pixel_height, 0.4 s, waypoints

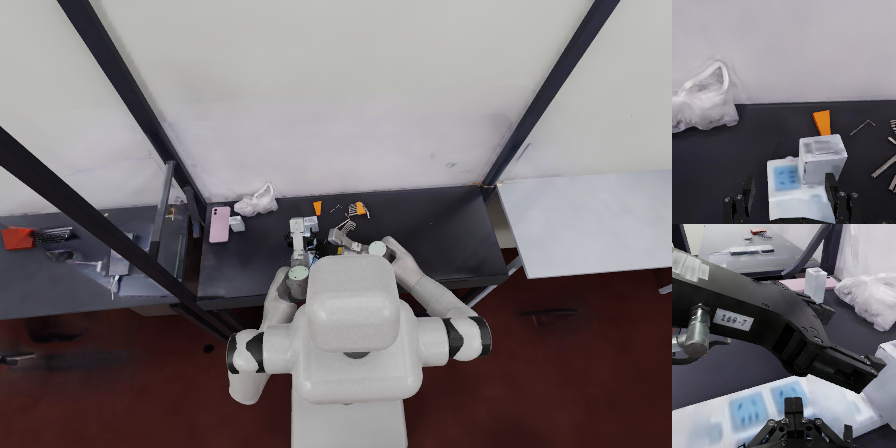R -96 1206 527, -94 29 18, 18 -2 98, 0. L -131 1153 573, -8 46 88, 100 0 9, 69. Camera 1248, 0 88 47, 100 0 0

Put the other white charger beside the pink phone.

R313253026498501496500 L307231098500501500501
